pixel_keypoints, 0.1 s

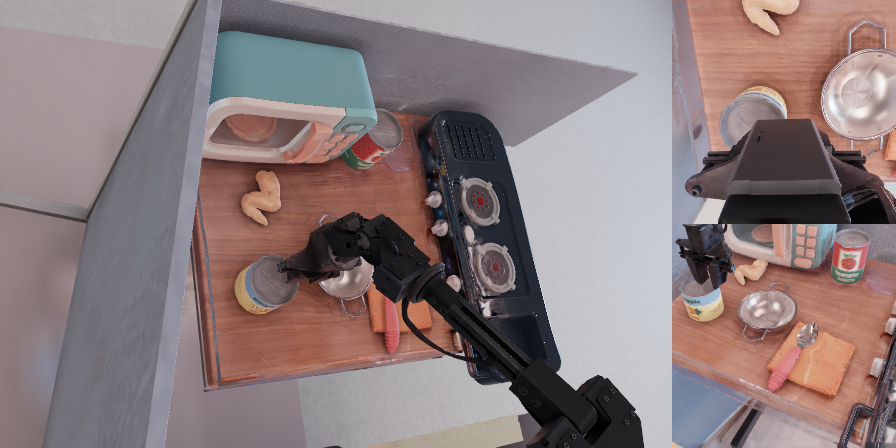R -39 61 768, -49 30 82, 86 2 51, 27. Camera 742, 49 -32 -81

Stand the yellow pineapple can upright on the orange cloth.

R511540518449581518478580514
